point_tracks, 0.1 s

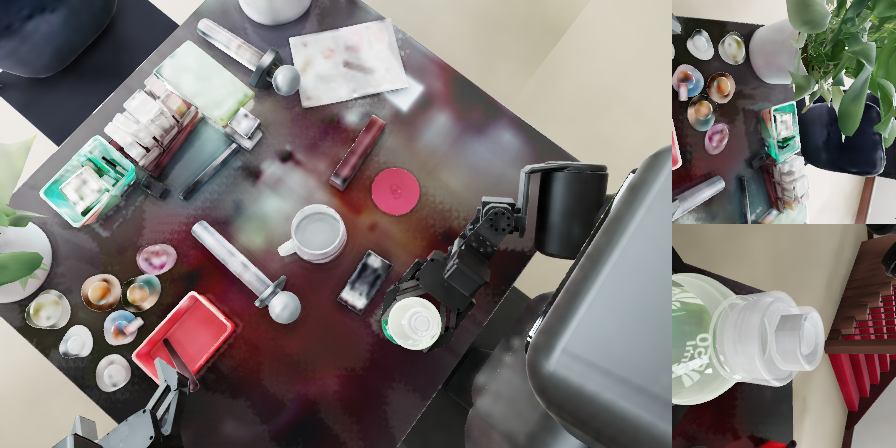R 104 156 709, -54 79 29, -79 -60 14, 68. L -266 197 597, -47 -55 69, 80 -59 8, 107. Camera 870, 0 -19 -98
0: (456.7, 267.9, 0.674)
1: (430.9, 348.5, 0.703)
2: (382.6, 311.1, 0.715)
10: (141.3, 469.2, 0.515)
11: (164.8, 351.2, 0.603)
12: (79.3, 414.0, 0.592)

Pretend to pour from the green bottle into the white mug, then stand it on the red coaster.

0: (451.4, 252.7, 0.627)
1: (410.8, 329.8, 0.659)
2: (383.5, 308.5, 0.665)
